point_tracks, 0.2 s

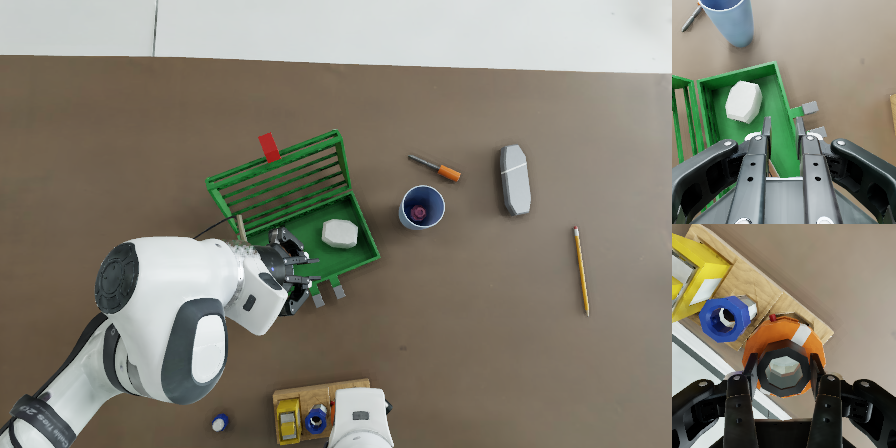R 27 330 736, -3 16 99, 70 -70 13, 46. L -41 77 721, 52 7 85, 12 98 -15, 24. Camera 875, 2 -15 -99
0: (357.5, 442.6, 0.618)
1: (338.5, 433.5, 0.732)
2: (365.6, 404.0, 0.740)
10: (263.8, 272.0, 0.618)
11: (312.8, 283.3, 0.718)
12: (309.8, 257.1, 0.724)

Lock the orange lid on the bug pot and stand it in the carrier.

0: (359.9, 443.6, 0.620)
1: (349.4, 425.0, 0.736)
2: (360.0, 413.7, 0.740)
10: (263.8, 271.9, 0.619)
11: (312.9, 283.4, 0.718)
12: (309.8, 256.8, 0.724)
